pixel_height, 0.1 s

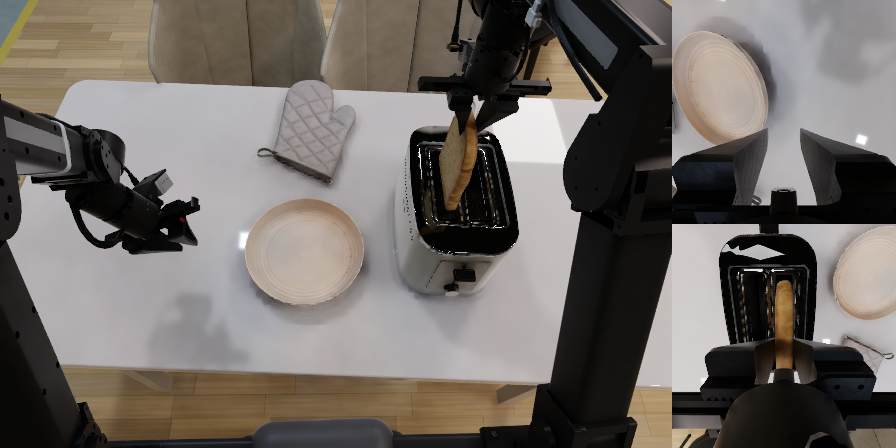R 203 477 441, 0 100 -3, -100 0 3, 17. L -233 647 336, 42 90 4, -90 43 -13, 30. Camera 791, 2 86 50, 100 -2 0

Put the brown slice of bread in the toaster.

R462142282500501500498 L185244143500500500501
